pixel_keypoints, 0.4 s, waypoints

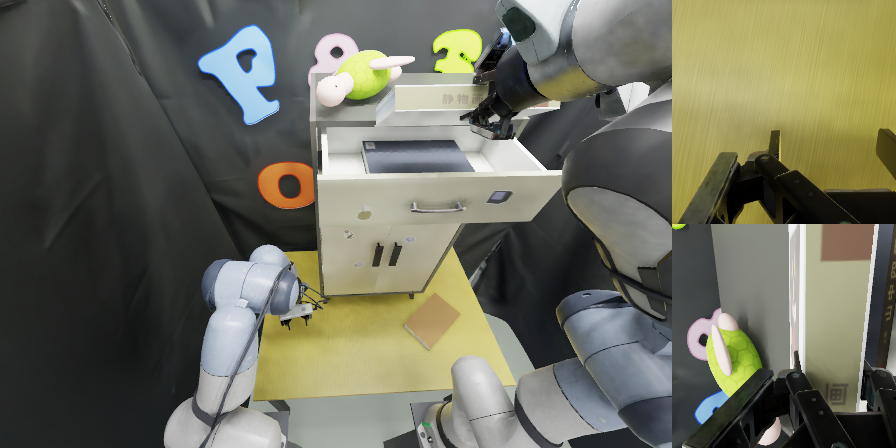R 220 -198 417, -5 -18 98, 2 98 18, 38. L -174 469 1164, 8 90 43, -97 18 -18, 74. Camera 1309, 1 -68 -73

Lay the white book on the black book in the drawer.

R649337728611356681610372661 L458623500453655501471649499
